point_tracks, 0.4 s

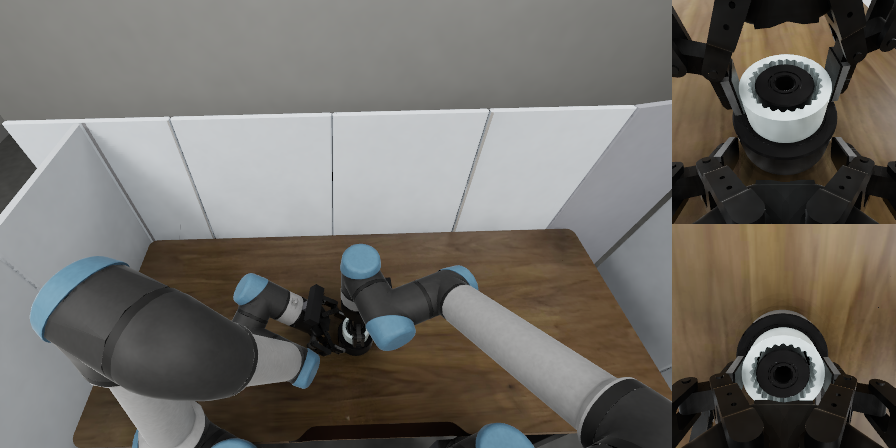R 50 262 892, 1 67 75, 4 74 -67, 65. L 19 286 927, 77 49 41, -12 75 -65, 82. Camera 912, -1 -66 -75
0: (357.5, 304.3, 0.803)
1: (354.5, 312.7, 0.920)
2: (357.1, 344.3, 0.864)
10: (306.3, 316.2, 0.878)
11: (341.0, 352.6, 0.894)
12: (345.3, 315.6, 0.960)

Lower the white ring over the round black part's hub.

0: (357.5, 304.7, 0.805)
1: (354.5, 310.0, 0.929)
2: (357.7, 349.1, 0.858)
10: (306.3, 316.1, 0.877)
11: (341.9, 345.0, 0.907)
12: (344.5, 322.4, 0.947)
